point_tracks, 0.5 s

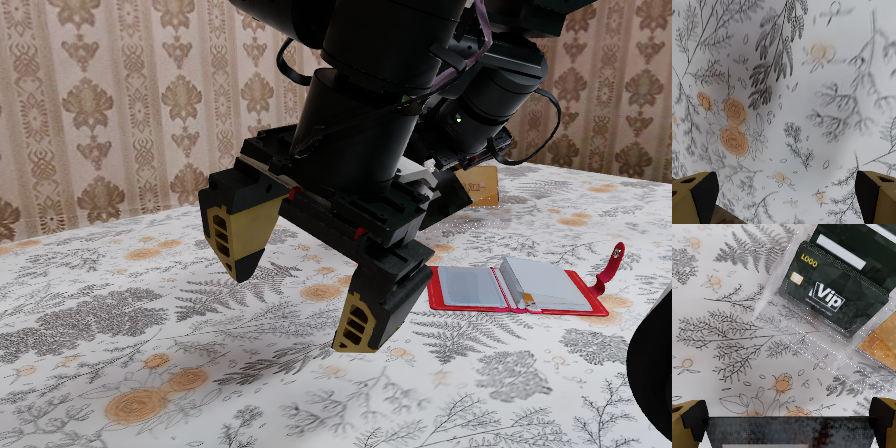R 100 -56 626, -28 44 86, 80 -39 45, 85. L -25 43 340, -31 83 46, 80 49 -35, 75. Camera 228, 0 -95 -30
0: (477.9, 108.6, 0.523)
1: (389.9, 190.6, 0.602)
2: (457.9, 158.5, 0.649)
10: (360.1, 112.4, 0.285)
11: (357.9, 337.5, 0.323)
12: (237.5, 254.7, 0.356)

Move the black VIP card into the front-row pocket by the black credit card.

0: (457.1, 110.2, 0.542)
1: (371.5, 148.2, 0.644)
2: (450.0, 135.2, 0.670)
10: (302.6, 67.6, 0.273)
11: (300.1, 305.7, 0.313)
12: (182.0, 216.8, 0.345)
